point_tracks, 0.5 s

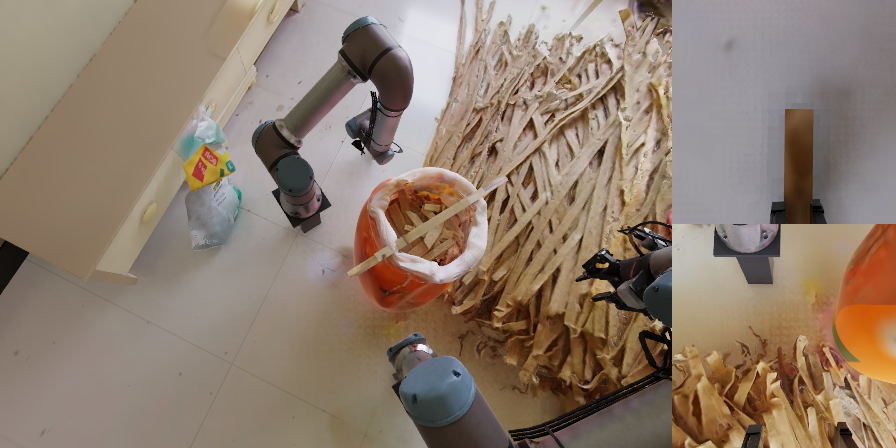R 568 140 765, -10 34 94, -54 -81 23, 46. L 178 -370 1606, -1 26 97, -100 -4 0, 17. Camera 1490, 0 -26 -97
0: (640.7, 276.4, 0.653)
1: (601.1, 299.7, 0.757)
2: (580.1, 274.5, 0.773)
10: (377.2, 131.8, 1.490)
11: (370.2, 145.0, 1.606)
12: (378.0, 145.3, 1.606)

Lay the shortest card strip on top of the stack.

0: (640.6, 276.4, 0.653)
1: (601.1, 299.7, 0.757)
2: (579.9, 274.4, 0.773)
10: (382.7, 122.3, 1.360)
11: (376.6, 137.2, 1.476)
12: (381.2, 137.8, 1.475)
